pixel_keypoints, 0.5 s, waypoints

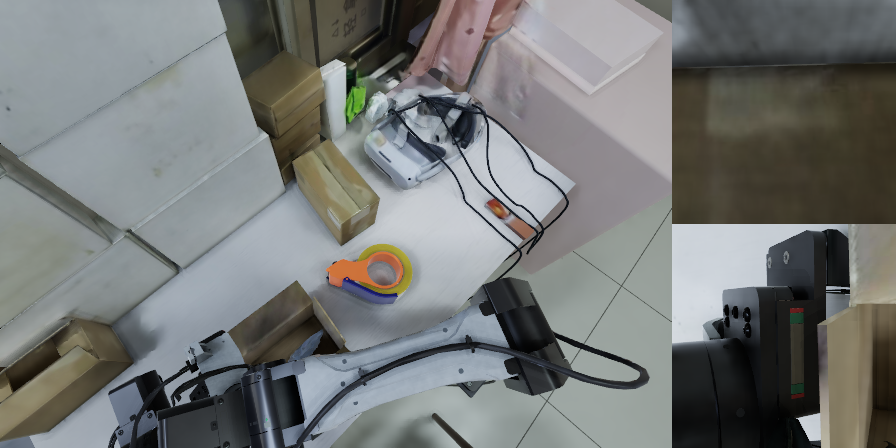R -161 267 540, -44 35 82, 74 -38 56, 0. L -142 286 633, 57 -12 82, -62 -72 32, 95. Camera 750, 0 -41 -91

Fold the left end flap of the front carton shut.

R438740532407750522418737522 L358804501403708500435787503
